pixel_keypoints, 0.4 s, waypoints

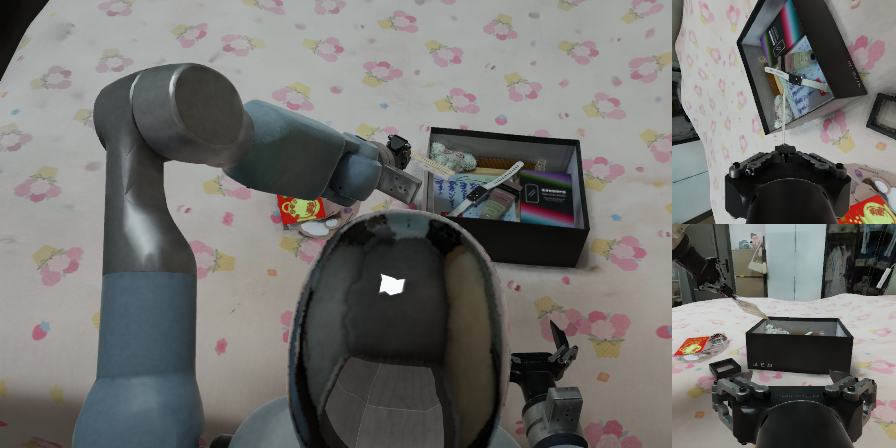R 290 155 1162, -3 -60 80, 100 -2 2, 104. L 127 -114 1290, 38 -13 92, -40 87 29, 0. Camera 1175, 0 -59 -81

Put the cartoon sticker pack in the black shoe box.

L612393545637423532647408530
